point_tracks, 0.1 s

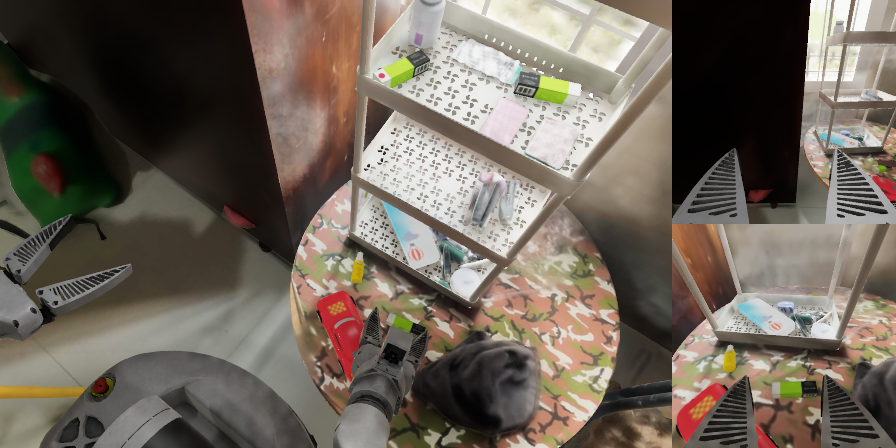R 121 195 935, 29 -33 90, 91 39 -15, 92. L -358 33 725, 57 -52 64, 79 55 -27, 119. Camera 1019, 0 -43 -90
0: (386.3, 362.2, 0.827)
1: (372.1, 313.2, 0.943)
2: (426.2, 337.9, 0.926)
10: (16.2, 295.3, 0.649)
11: (127.5, 272.8, 0.707)
12: (65.9, 220.7, 0.744)

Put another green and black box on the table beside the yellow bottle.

0: (390.3, 352.4, 0.775)
1: (375.6, 301.1, 0.889)
2: (431.1, 325.8, 0.873)
